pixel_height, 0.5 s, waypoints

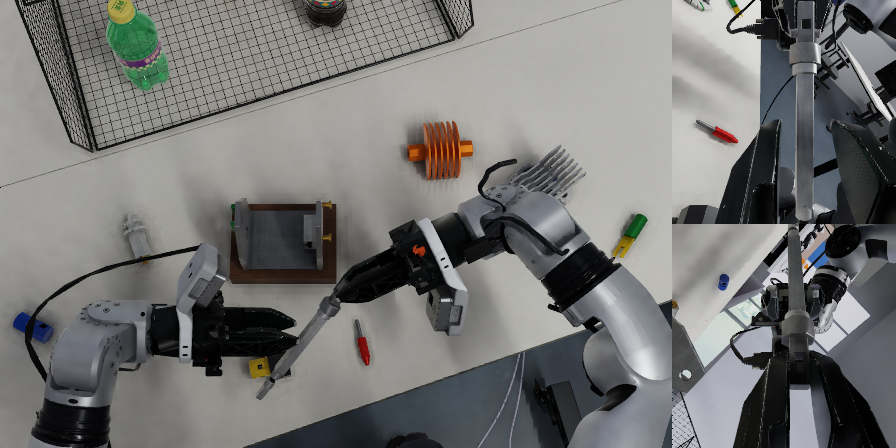R 10 760 182, -90 20 -39, 14 -72 -68, 10. L -50 783 146, 98 17 3, 15 -71 -69, 27. Camera 917, 0 95 31, 100 0 0

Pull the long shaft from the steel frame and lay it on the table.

R346291157500500500490 L301333131500500499496
